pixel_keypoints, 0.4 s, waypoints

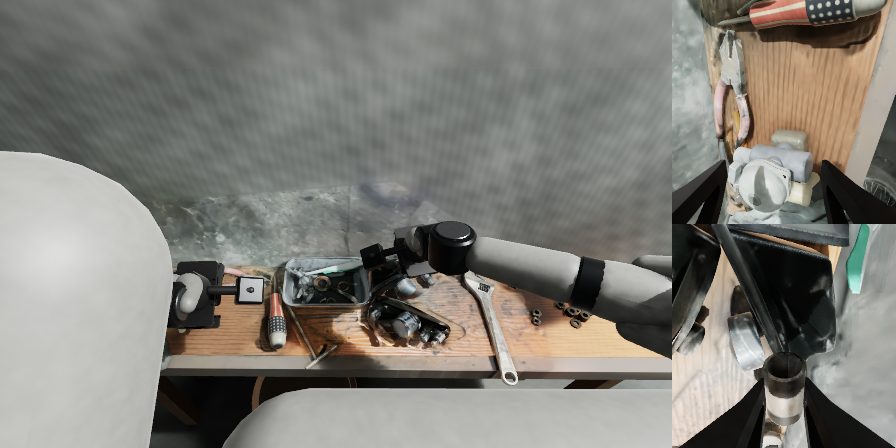R 158 91 722, 1 47 88, -19 -87 46, 23. L -224 139 609, 0 34 94, 3 94 -34, 59. Base. Camera 672, -1 -70 -71

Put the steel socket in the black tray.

R500526526503587497502576489 L351598500377648499381579501 B500500500
